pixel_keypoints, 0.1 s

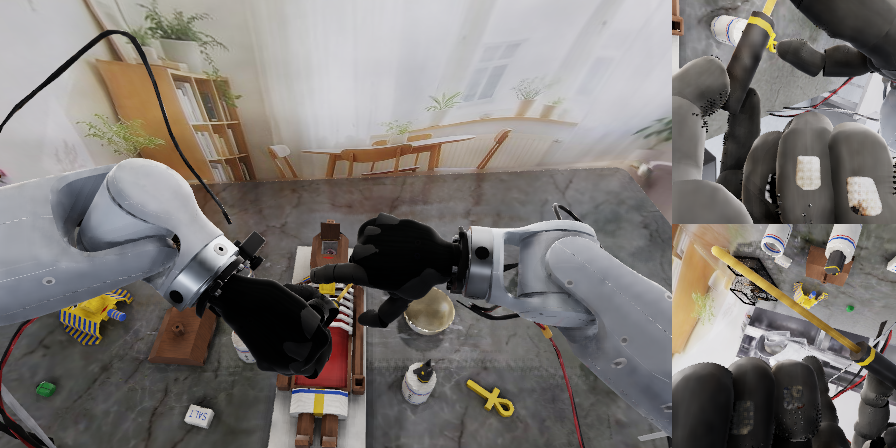R 16 87 522, -52 66 54, 75 66 -7, 61, tips -36 -111 220, -19 -185 209, -6 -114 116, 1 -118 100, 4 -112 83. L -27 134 481, 20 36 91, 85 39 -34, 12, tips -6 158 190, 0 165 181, -14 134 98, -5 130 90, 3 129 80. Camera 714, 0 -66 -75

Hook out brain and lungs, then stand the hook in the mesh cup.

R568510498490568498533627499t500500500i500500500m500500500 L446645500485670504471658496t500500500i500500500m500500500l500500500
